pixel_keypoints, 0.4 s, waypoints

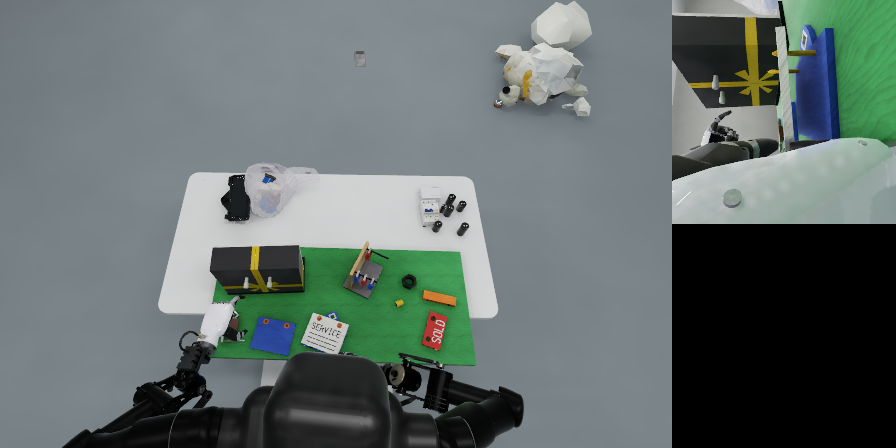R 9 409 1150, -70 -54 47, 11 56 82, 9, tips -55 119 183, -63 156 202, -63 120 151, -83 124 141, -103 129 132. L -284 279 1129, 64 8 76, -9 -98 17, 91, tips 33 88 185, 33 209 191, 43 126 146, 64 131 139, 85 135 132. Camera 1286, 1 -47 -88

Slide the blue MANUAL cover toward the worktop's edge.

R541749474511701471512706479t500500500i500502500 L392634510426623514410669512t500501500i501498501
